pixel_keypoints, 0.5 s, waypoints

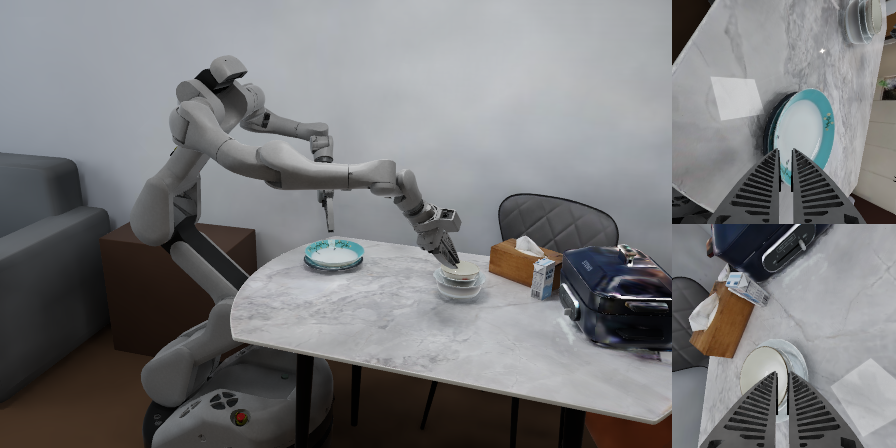R 341 112 1792, 53 65 54, -34 75 -56, 13. L -18 12 2193, 10 92 -38, 8 -38 -92, 15. Camera 851, 0 -94 -34

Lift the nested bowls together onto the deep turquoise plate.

R599511493619541495616559492 L490453501493495499493503504
